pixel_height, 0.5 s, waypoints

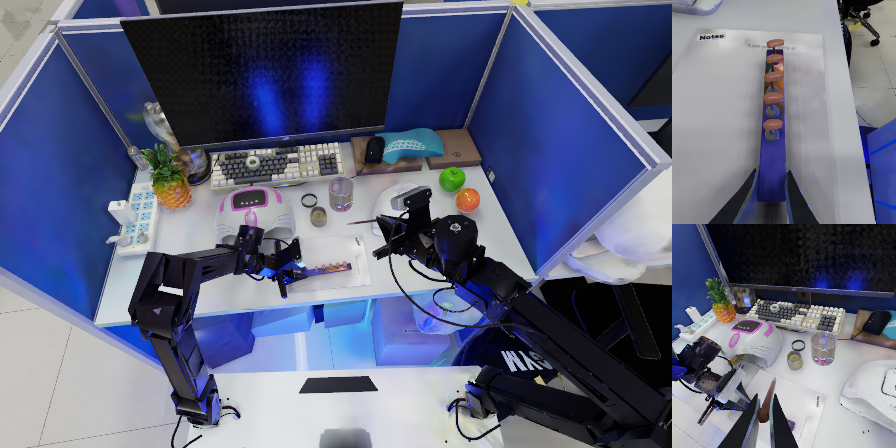R 95 571 404, -59 30 75, 81 16 57, 6. L -84 861 431, 77 62 14, 20 -2 -98, 18. Camera 886, 0 82 57, 100 0 0

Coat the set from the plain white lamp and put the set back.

R382219318500500500494 L306270034502499497482
